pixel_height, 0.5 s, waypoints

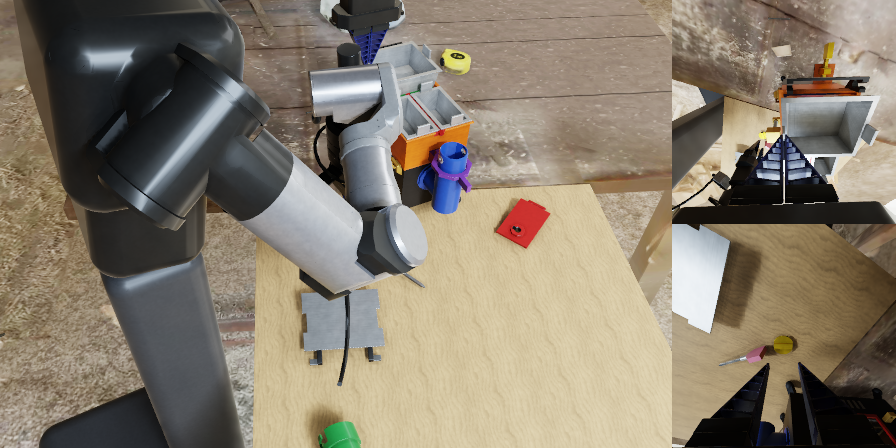R 39 826 794, -1 100 1, -54 -1 84, 43. L 55 648 1011, -1 100 -2, 92 1 40, 4. Camera 895, 0 73 69, 100 0 0

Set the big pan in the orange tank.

R358220069500500500500 L366067237500500500496
